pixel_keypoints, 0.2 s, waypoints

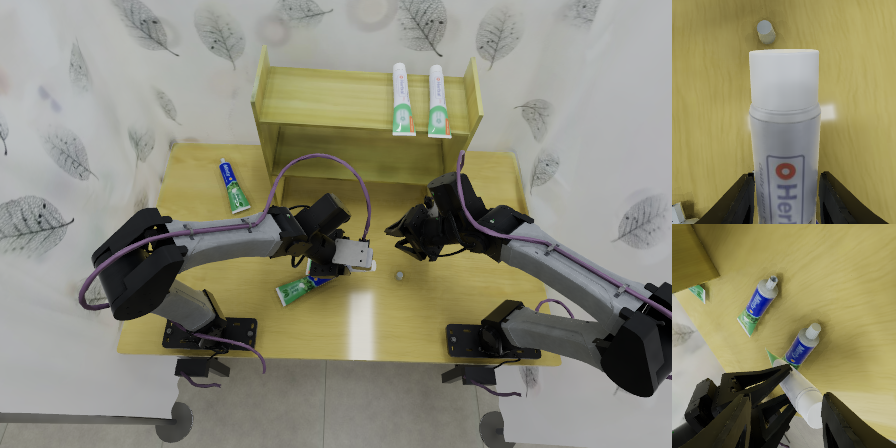R 126 28 835, -63 14 77, 58 74 34, 35. L 23 92 879, 51 39 76, -14 92 -37, 32. Camera 924, 1 -46 -89

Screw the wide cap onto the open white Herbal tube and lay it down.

R599516533553536537570546535 L480587498497619515495599510
